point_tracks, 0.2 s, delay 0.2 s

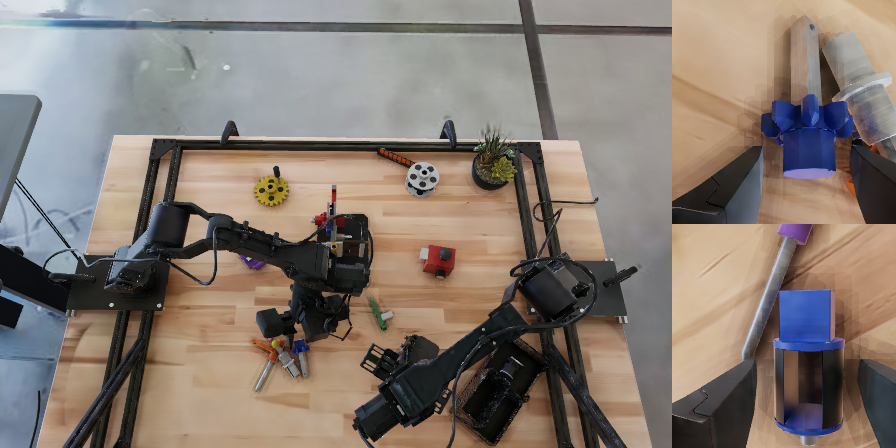R 133 305 970, 1 12 99, 86 51 -7, 42. L -76 246 991, -14 85 50, -88 12 -45, 35. Camera 1030, 0 -41 -91
0: (408.7, 384.1, 0.851)
1: (387.4, 363.3, 0.972)
2: (413.4, 379.1, 0.968)
10: (305.9, 296.2, 0.931)
11: (287.7, 343.4, 0.979)
12: (311.6, 337.2, 1.004)

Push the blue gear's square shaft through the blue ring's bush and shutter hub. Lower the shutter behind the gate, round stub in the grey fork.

0: (408.6, 384.0, 0.851)
1: (396.2, 368.5, 0.971)
2: (404.6, 373.7, 0.970)
10: (306.2, 296.1, 0.932)
11: (295.5, 341.4, 0.987)
12: (304.1, 339.2, 0.996)
